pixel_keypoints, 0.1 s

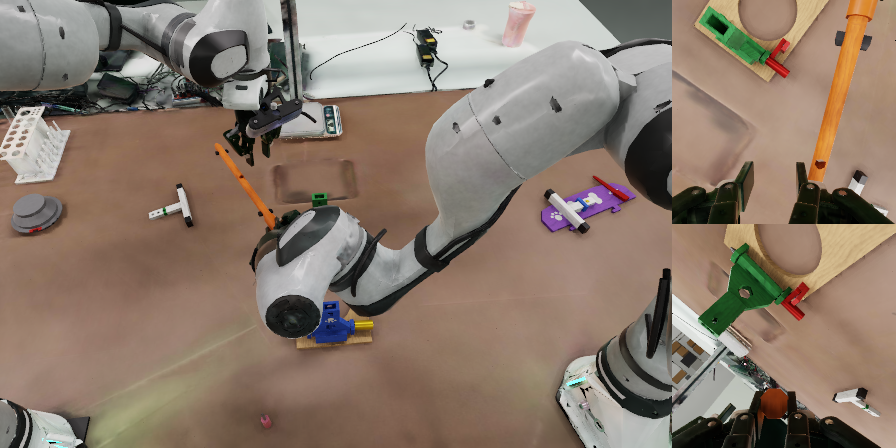R -122 6 861, -18 -31 93, -65 75 12, 22. L -172 -151 951, -6 64 76, -73 50 -47, 39. Camera 857, 0 -62 -79

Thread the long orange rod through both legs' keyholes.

R444563473444524480438534476 L423329462423401477429395458
